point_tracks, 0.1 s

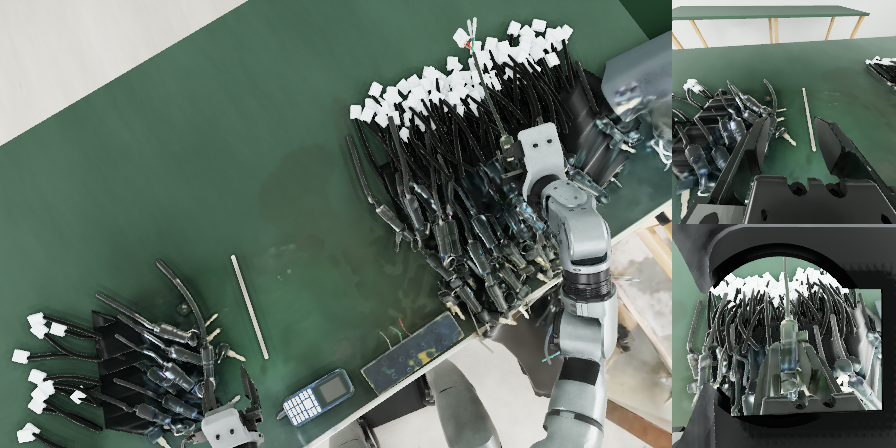R 278 -105 874, -19 -53 83, 96 -28 5, 19. L -168 236 853, -29 -81 52, 95 -32 4, 49. Camera 992, 0 -15 -99
0: (551.9, 194.7, 0.775)
1: (501.0, 160.8, 0.873)
2: (524.5, 154.1, 0.875)
10: (242.5, 458.0, 0.791)
11: (247.9, 370.6, 0.854)
12: (205.0, 385.3, 0.851)

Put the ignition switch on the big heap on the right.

0: (551.9, 195.8, 0.788)
1: (507.6, 160.1, 0.886)
2: (519.5, 156.9, 0.887)
10: (242.3, 458.0, 0.791)
11: (247.9, 370.5, 0.854)
12: (204.5, 385.4, 0.851)
